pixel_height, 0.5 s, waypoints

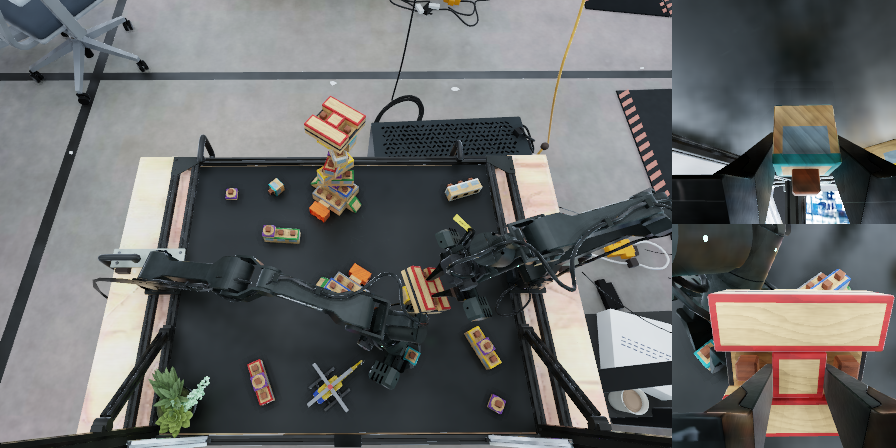R 205 823 226, -68 72 -18, -25 0 97, 31. L 177 966 97, 55 78 -31, 50 0 87, 31. Camera 1010, 0 91 41, 100 0 0

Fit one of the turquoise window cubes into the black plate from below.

R434287187500500500469 L412358042500501500469
